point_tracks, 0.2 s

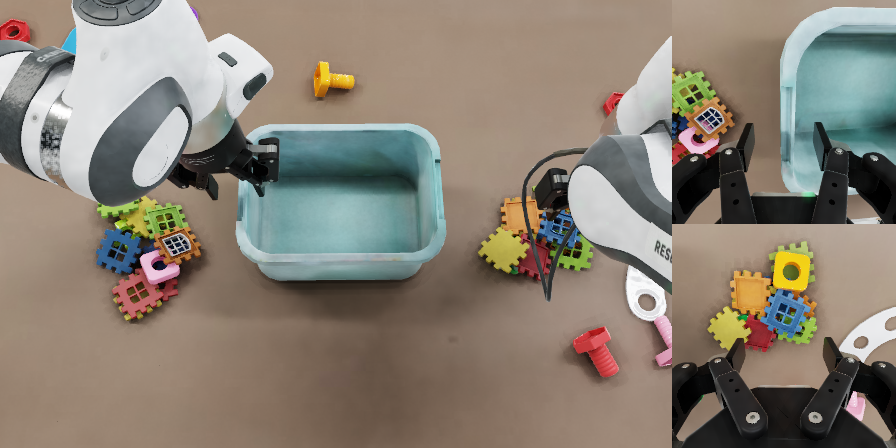R 306 -15 824, -2 38 93, 100 -4 4, 78. L -121 -43 804, 12 38 92, 99 -6 -11, 55. Camera 856, 1 -38 -93
0: (620.9, 168.5, 0.713)
1: (542.3, 213.6, 0.822)
2: (619.1, 210.6, 0.826)
10: (208.1, 140.5, 0.694)
11: (267.6, 187.0, 0.800)
12: (207.3, 190.8, 0.808)

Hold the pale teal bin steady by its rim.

0: (612.3, 173.5, 0.730)
1: (536.7, 209.6, 0.844)
2: (613.5, 222.9, 0.838)
10: (213.9, 143.2, 0.705)
11: (271.2, 188.8, 0.812)
12: (211.5, 192.2, 0.819)
